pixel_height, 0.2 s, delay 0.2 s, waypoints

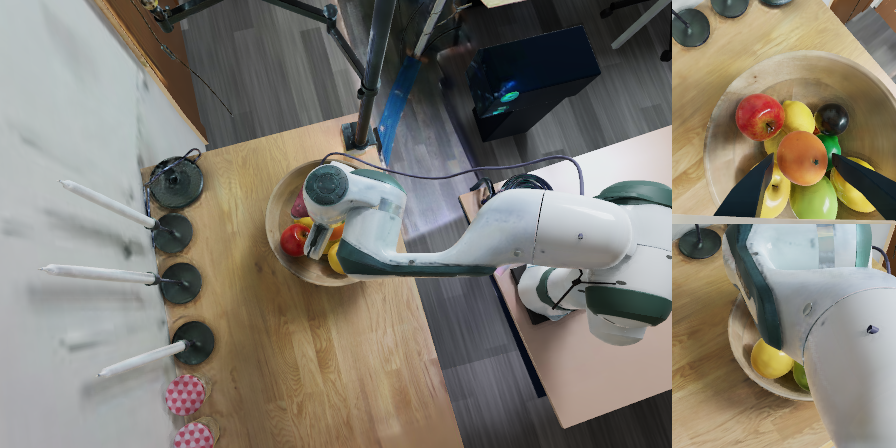R -11 978 178, 1 100 0, 40 0 91, 85. Camera 1107, 0 98 18, 100 0 0

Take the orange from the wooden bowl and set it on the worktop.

R331224111500500501500
